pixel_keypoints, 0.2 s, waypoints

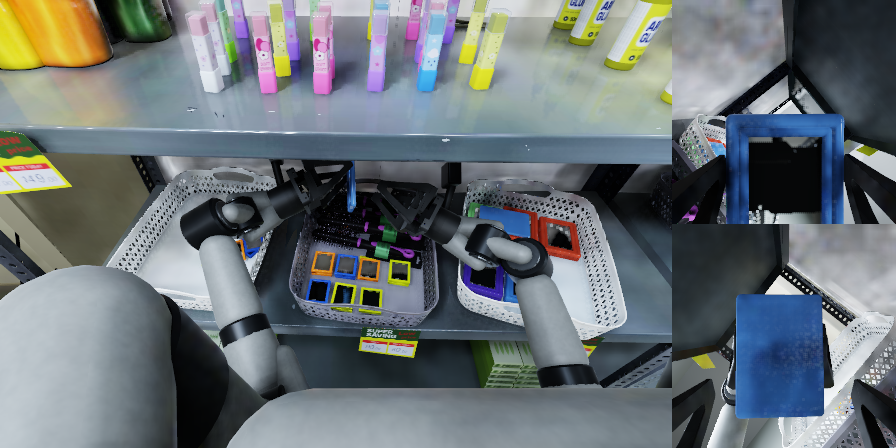R 78 -53 571, -87 -48 7, 1 12 99, 86. L 15 -92 574, 89 -45 5, 0 -11 -99, 73. Base. Camera 547, 0 -70 -72

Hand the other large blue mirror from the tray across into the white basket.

R595501494538439480531459492 L448469500509412516509430485 B500500500
